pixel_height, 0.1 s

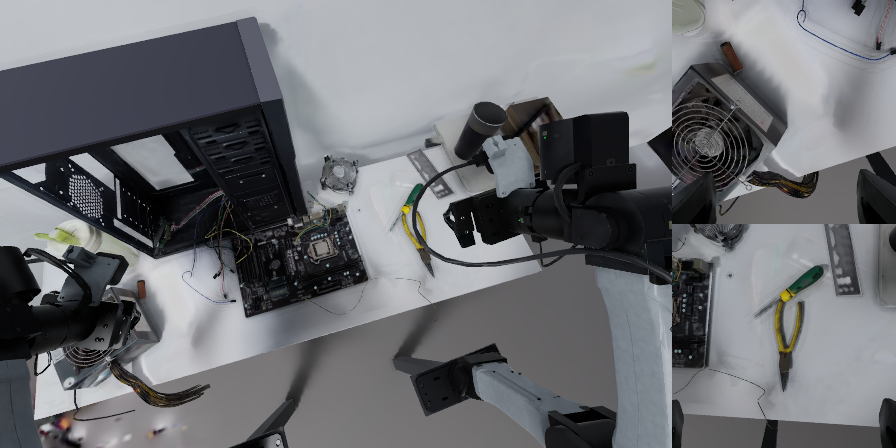R 225 452 208, -17 88 45, 94 0 34, 98. L -374 538 52, -12 97 21, 98 15 -12, 70. Camera 771, 0 93 37, 100 0 0

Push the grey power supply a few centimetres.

L117309180474544515483
